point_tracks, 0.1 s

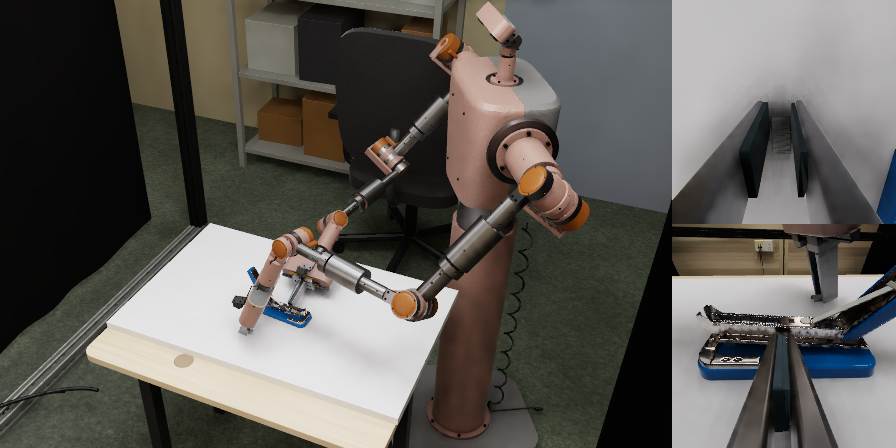R -115 205 1946, -43 75 -50, -89 -26 37, 0. L -232 265 1877, -37 72 59, 23 -55 81, 14. Camera 1294, 0 -83 -56
0: (312.7, 265.9, 2.006)
1: (296.0, 302.4, 1.943)
2: (289.5, 300.1, 1.950)
10: (259.7, 296.6, 1.806)
11: (247.5, 323.2, 1.890)
12: (243.2, 331.9, 1.863)

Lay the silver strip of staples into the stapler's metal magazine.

0: (312.3, 265.7, 2.008)
1: (295.8, 302.4, 1.945)
2: (289.3, 300.2, 1.953)
10: (260.2, 296.5, 1.806)
11: (247.5, 324.0, 1.888)
12: (244.1, 330.9, 1.866)
